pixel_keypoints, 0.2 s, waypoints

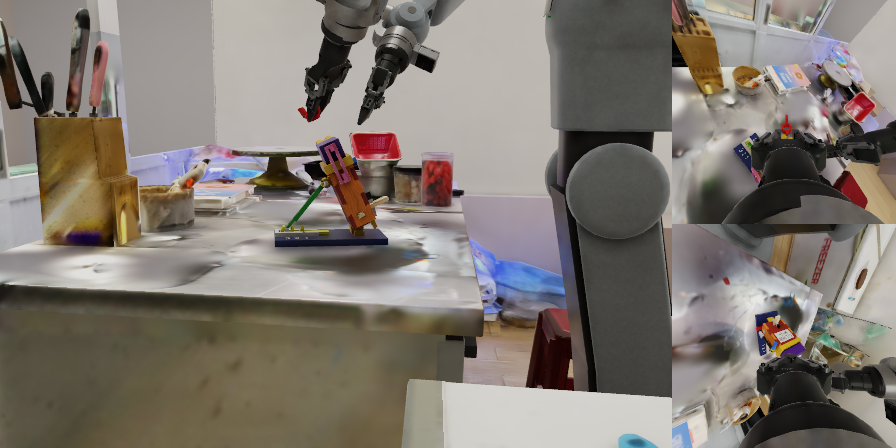R 48 -196 1206, -36 77 -52, 12 -52 -85, 0. L -40 -206 1170, -27 62 73, 60 -49 64, 24. Camera 236, 0 -98 -18

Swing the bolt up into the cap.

R556309507532374508531363510 L496256500482332493475338506
